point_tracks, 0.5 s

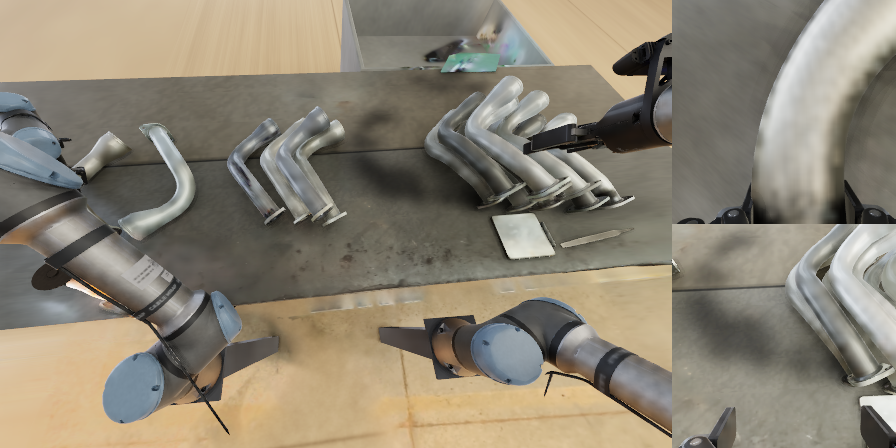R 421 -151 440, -4 -8 100, 100 -4 3, 88. L -949 -110 776, -34 65 68, 73 -27 63, 58. Camera 749, 3 -42 -91
0: (627.2, 126.9, 0.320)
1: (519.9, 149.5, 0.438)
2: (571.8, 148.1, 0.442)
10: (48.7, 164.5, 0.694)
11: (83.3, 190.9, 0.800)
12: (50.2, 195.0, 0.751)

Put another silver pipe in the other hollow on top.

10: (19.3, 143.1, 0.616)
11: (52.4, 176.4, 0.709)
12: (33.8, 178.0, 0.685)
